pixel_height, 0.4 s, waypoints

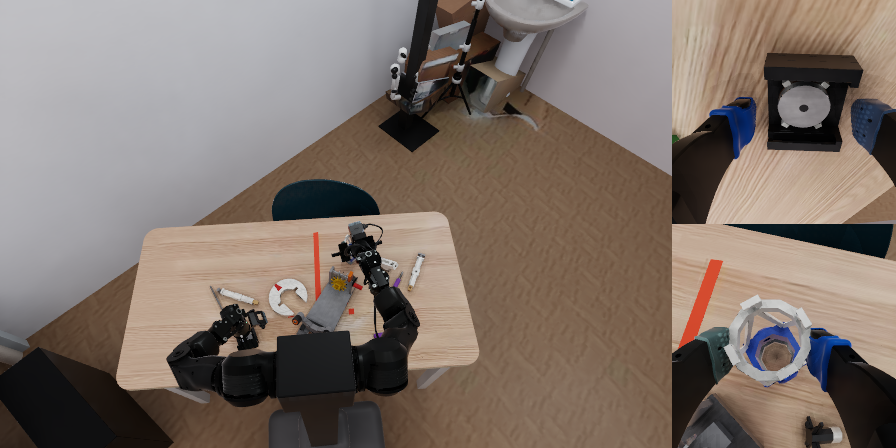R 41 1196 627, -21 71 67, 96 1 29, 48. L -306 1315 343, -2 100 -1, 45 0 -89, 65. Camera 1334, -1 86 51, 100 1 0

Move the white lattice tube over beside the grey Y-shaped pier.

R362243197500499497455 L246337021500500500501
